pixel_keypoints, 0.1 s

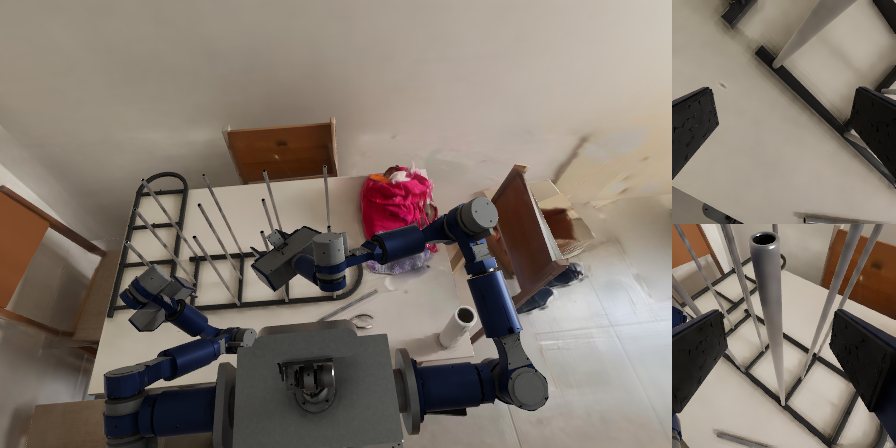R -169 47 952, -53 -19 82, 74 -57 35, 66. L -460 244 1147, -2 26 97, 67 -71 21, 86. Camera 1228, -3 -54 -84

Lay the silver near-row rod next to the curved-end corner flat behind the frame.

R452547499424537507439521492 L330619500360602500333643500
